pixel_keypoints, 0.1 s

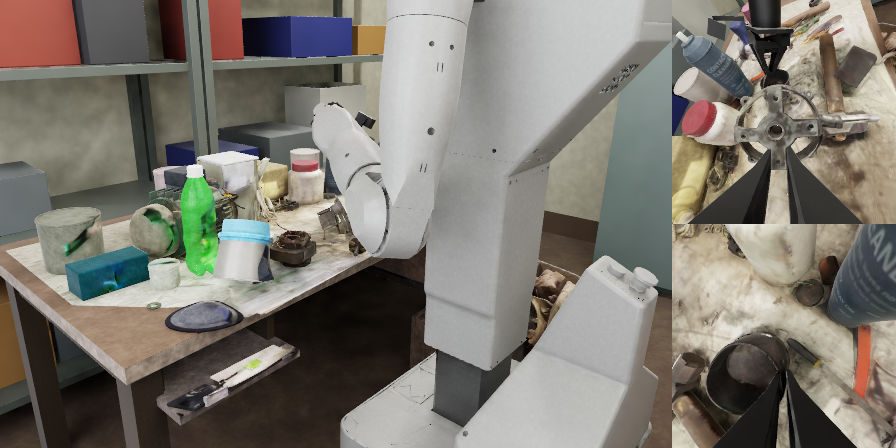R 96 -138 1624, -53 84 13, 3 -13 99, 7. L 35 -154 1402, 22 35 91, 76 53 -39, 15. Camera 463, 0 -95 -32

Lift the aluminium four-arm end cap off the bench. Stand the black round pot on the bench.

R547378487524430489524429484 L505382492518415495512410491
